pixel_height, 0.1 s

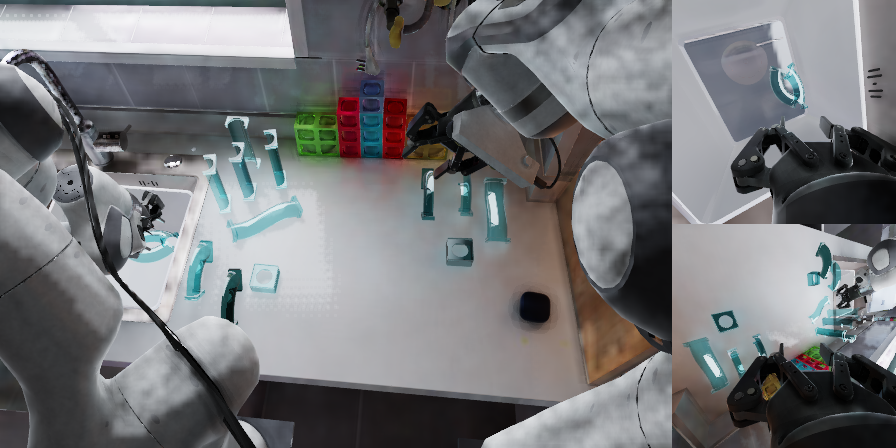R 100 717 568, -57 82 5, -79 -56 26, 64. L -459 983 611, -1 95 31, 42 -27 87, 63. Camera 1117, -5 84 53, 100 6 0

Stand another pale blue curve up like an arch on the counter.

R422163401500500500501 L158236115508510497501
